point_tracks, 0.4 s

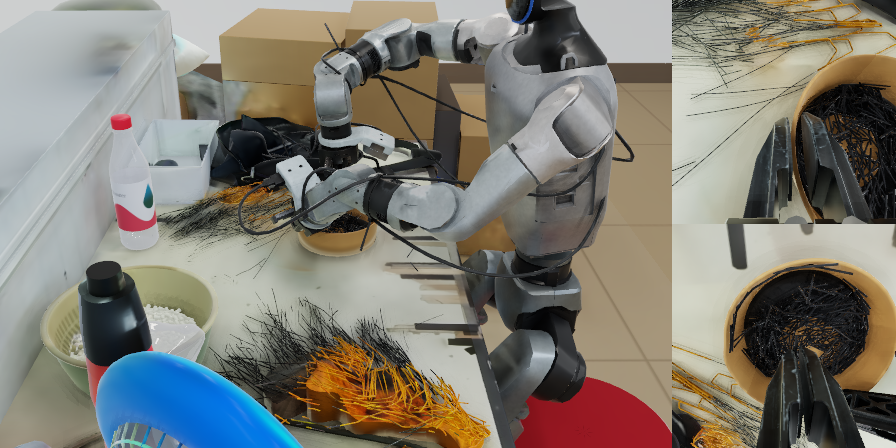R 13 -50 1190, 12 87 48, -8 49 -87, 1. L -62 -1 1175, -31 19 93, 86 -37 36, 6. Camera 612, 0 -87 -49
0: (335.6, 127.1, 1.133)
1: (344.4, 191.5, 1.199)
2: (343.5, 197.1, 1.181)
10: (318.8, 207.8, 1.064)
11: (305.1, 220.3, 1.180)
12: (291.3, 226.1, 1.171)

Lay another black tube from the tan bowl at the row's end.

0: (351.1, 127.5, 1.125)
1: (359.1, 192.6, 1.190)
2: (358.6, 198.0, 1.173)
10: (318.4, 208.1, 1.062)
11: (303.7, 220.9, 1.178)
12: (290.8, 226.3, 1.170)
